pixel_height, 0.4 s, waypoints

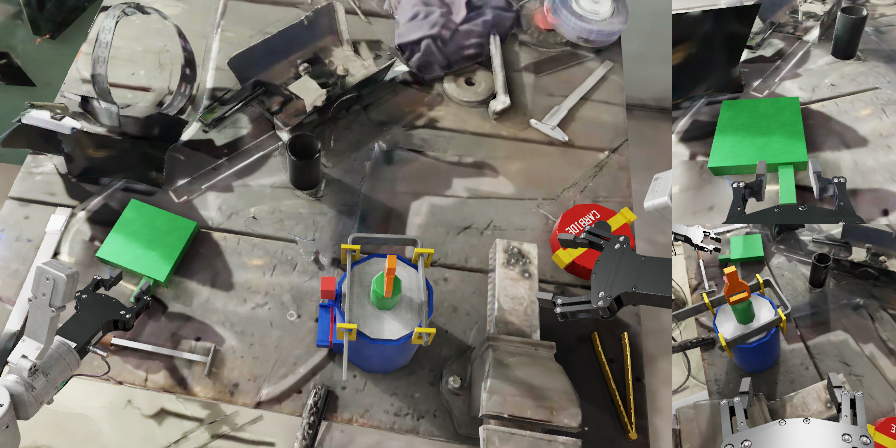R 247 607 261, -73 57 37, 46 0 89, 71. L -299 809 323, 35 43 83, 92 0 -38, 41. Camera 879, 0 89 46, 100 0 0

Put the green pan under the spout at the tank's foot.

R562270272500500500500 L143291016501499499499
